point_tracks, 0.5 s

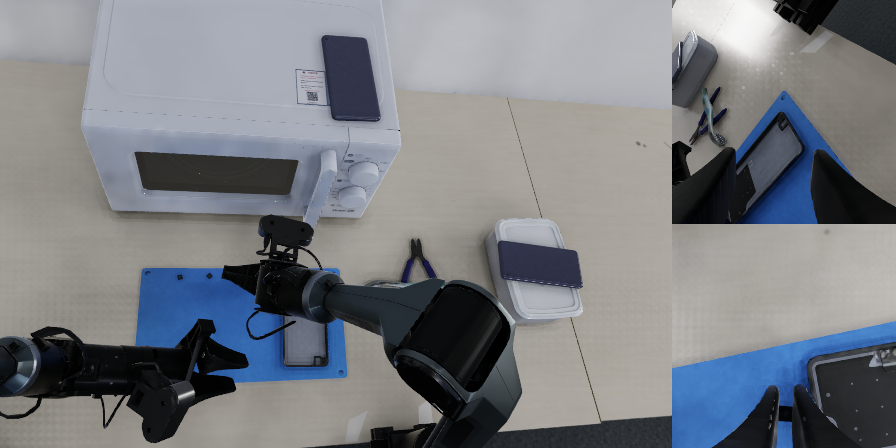R -99 93 872, -15 7 99, 96 23 13, 7. L -142 204 726, 79 20 58, -47 80 37, 41. Camera 867, 21 -42 -88
0: (278.6, 283.7, 0.754)
1: (267.5, 278.8, 0.871)
2: (283.5, 282.4, 0.874)
10: (144.2, 370.6, 0.656)
11: (223.2, 389.0, 0.737)
12: (241.0, 357.9, 0.714)

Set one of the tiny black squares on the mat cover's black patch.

0: (309.6, 287.7, 0.751)
1: (292.9, 282.4, 0.866)
2: (306.0, 283.6, 0.870)
10: (144.2, 370.6, 0.656)
11: (223.0, 389.4, 0.737)
12: (241.2, 357.5, 0.714)
